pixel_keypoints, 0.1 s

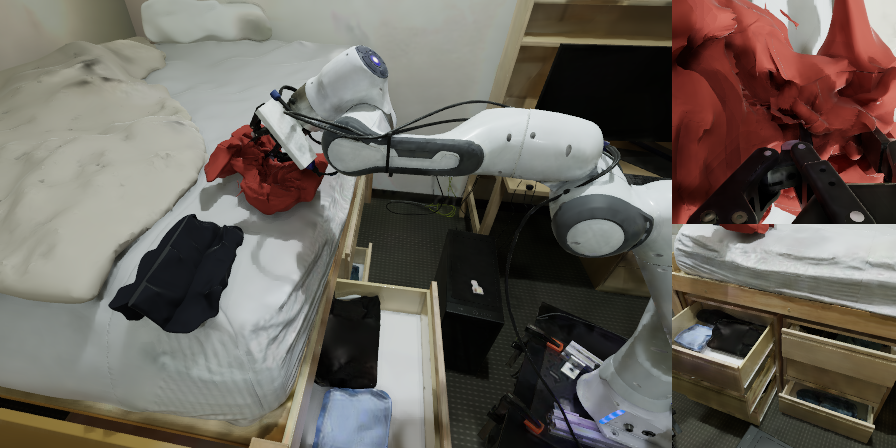R -179 -175 799, -71 29 64, -59 -74 -32, 41. Camera 484, 0 -76 -65

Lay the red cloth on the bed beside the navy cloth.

R450362520420399509415389524
